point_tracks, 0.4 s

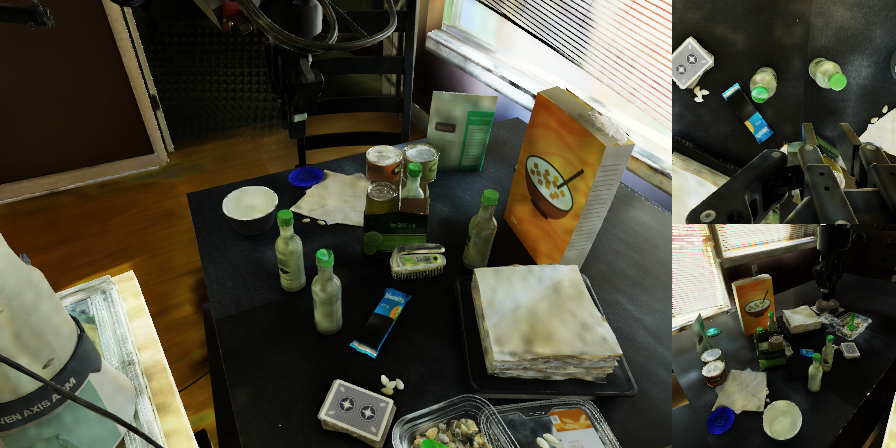R -56 -130 578, -3 77 63, -44 -58 69, 22. Camera 623, -3 -76 -65
0: (288.9, 25.2, 0.502)
1: (298.6, 130.2, 0.563)
2: (286.5, 116.4, 0.592)

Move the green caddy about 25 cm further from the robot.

0: (308.2, 46.4, 0.570)
1: (325.9, 138.1, 0.626)
2: (318.5, 126.8, 0.658)
